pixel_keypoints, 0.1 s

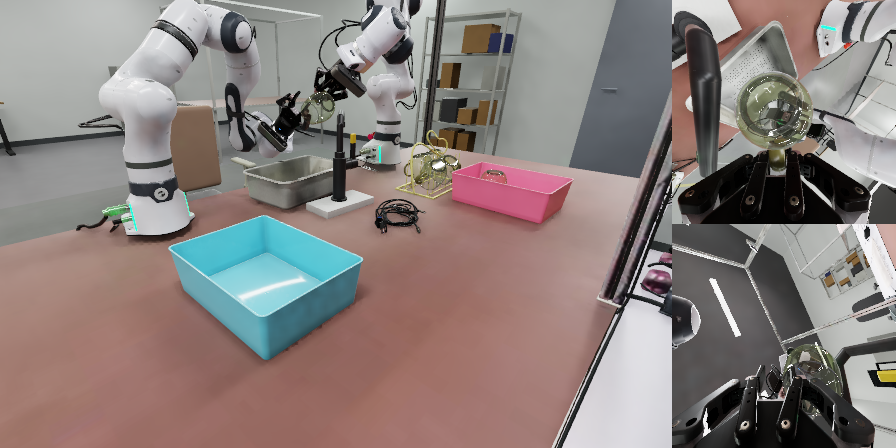R -110 -406 1130, 49 -31 -81, 70 70 16, 44. L -64 -423 1164, -69 43 59, -73 -41 -56, 18. Camera 429, 1 -91 -40

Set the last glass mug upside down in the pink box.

R453347501459305501475329503 L505275496479308502483314493
